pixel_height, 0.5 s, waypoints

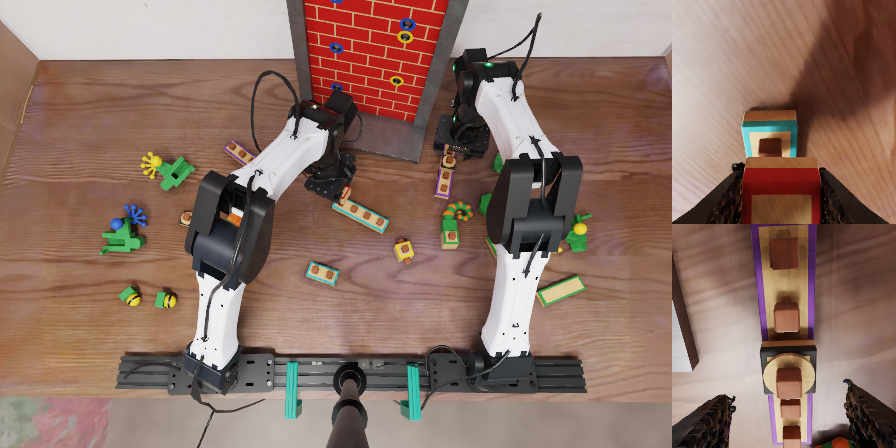R 247 810 454, -1 100 0, 97 1 -23, 53. L -2 818 366, 20 98 -8, 50 -3 86, 31. Camera 873, -1 94 34, 100 1 0

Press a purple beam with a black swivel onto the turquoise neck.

R450161036499501499501 L339198041498497501489
